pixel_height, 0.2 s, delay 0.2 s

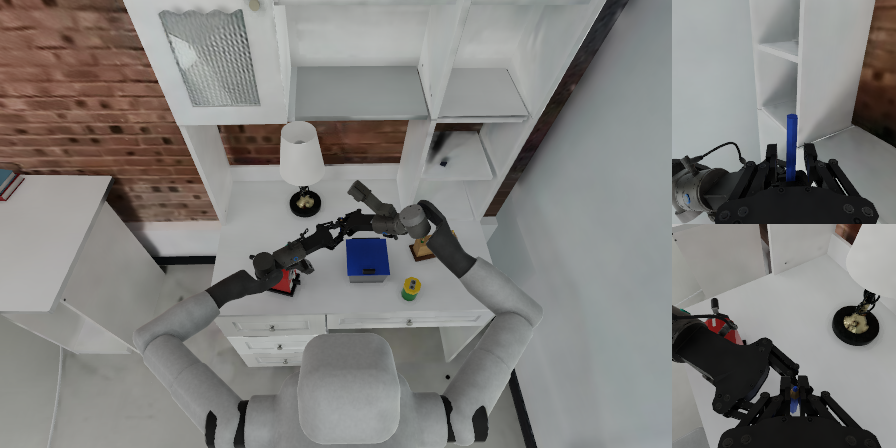R 18 909 636, -74 55 39, 47 0 88, 7. L 25 940 633, 85 0 53, -53 0 85, 25. Camera 1195, 1 82 57, 100 -1 0

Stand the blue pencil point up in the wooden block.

R352218283500503501493 L342227265500500500501
